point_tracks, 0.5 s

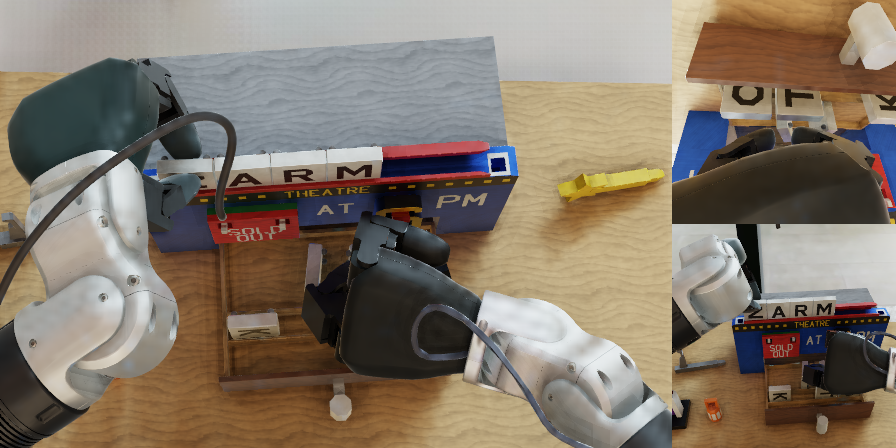R 23 31 782, -17 -34 93, -97 20 -11, 15, tips -25 68 123, -25 90 121, -58 39 54. L -100 -35 689, 41 25 88, -7 -95 30, 9, tips 12 74 122, 10 84 121, 46 35 50. Camera 880, 0 -31 -95
0: (405.4, 338.0, 0.671)
1: (391.1, 262.0, 0.784)
2: (344.4, 271.7, 0.780)
3: (-0.025, 0.068, 0.123)
4: (-0.025, 0.090, 0.121)
5: (-0.058, 0.039, 0.054)
10: (62.3, 106.5, 0.584)
11: (180.6, 149.5, 0.693)
12: (182.0, 191.3, 0.684)
13: (0.012, 0.074, 0.122)
14: (0.010, 0.084, 0.121)
15: (0.046, 0.035, 0.050)

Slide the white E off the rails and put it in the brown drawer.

0: (408.2, 334.6, 0.653)
1: (398.3, 256.2, 0.766)
2: (339.9, 268.3, 0.762)
3: (-0.025, 0.068, 0.124)
4: (-0.025, 0.091, 0.122)
10: (62.3, 106.6, 0.584)
11: (180.8, 155.8, 0.692)
12: (181.7, 184.8, 0.686)
